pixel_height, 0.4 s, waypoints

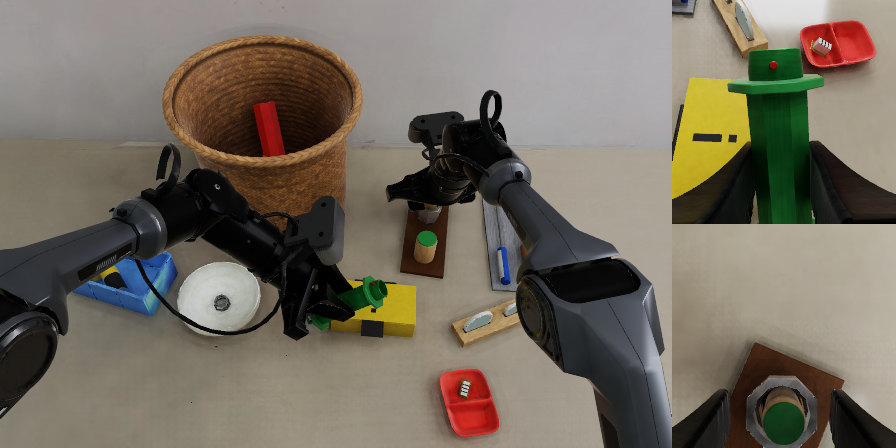R 149 675 590, -9 92 39, 98 1 20, 51. L 10 605 361, 71 70 -11, -4 -11 -99, 26. Camera 723, 0 78 63, 100 0 0

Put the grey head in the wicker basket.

R429205034500500500499 L344302118500500500474
